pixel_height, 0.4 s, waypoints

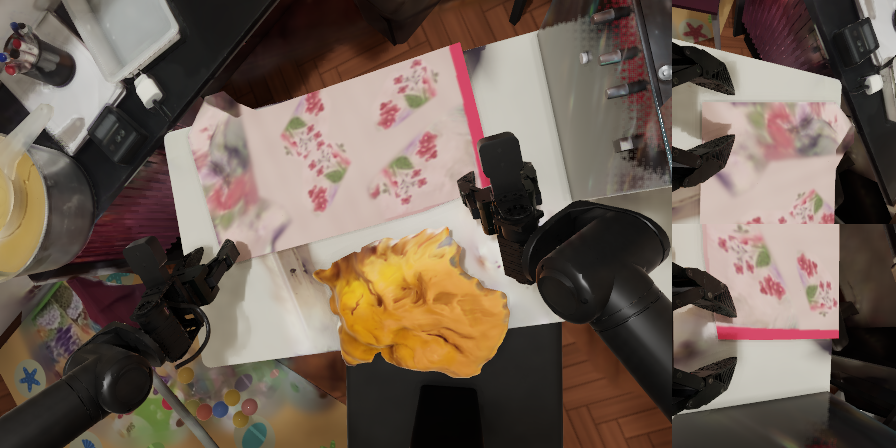R 66 827 87, -8 88 47, 97 -3 23, 56. L -454 826 -49, -13 87 47, 96 -1 28, 56. Camera 884, -24 97 -1, 97 24 0

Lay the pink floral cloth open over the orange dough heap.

R491168055500501501499 L216248055500500500499
